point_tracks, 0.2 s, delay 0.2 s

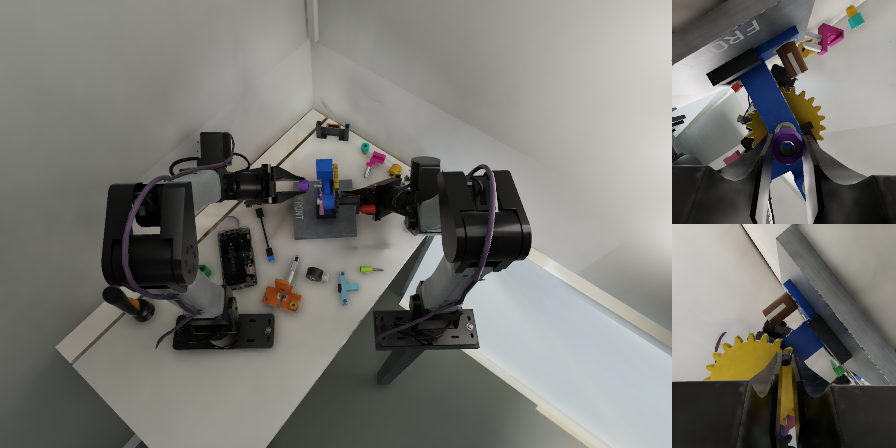R 30 -69 911, -73 -26 64, 2 92 39, 8. L -83 -83 876, 73 -5 68, -3 -100 -3, 24. Camera 837, 1 -47 -88
0: (392.4, 205.6, 0.835)
1: (349.2, 187.6, 0.905)
2: (349.2, 199.2, 0.916)
10: (249.6, 185.0, 0.795)
11: (297.5, 176.1, 0.876)
12: (298.3, 196.1, 0.877)

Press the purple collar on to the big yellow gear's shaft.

0: (392.4, 205.6, 0.835)
1: (349.2, 189.2, 0.907)
2: (349.2, 197.6, 0.915)
10: (252.4, 185.1, 0.795)
11: (299.9, 179.5, 0.877)
12: (300.3, 193.3, 0.878)
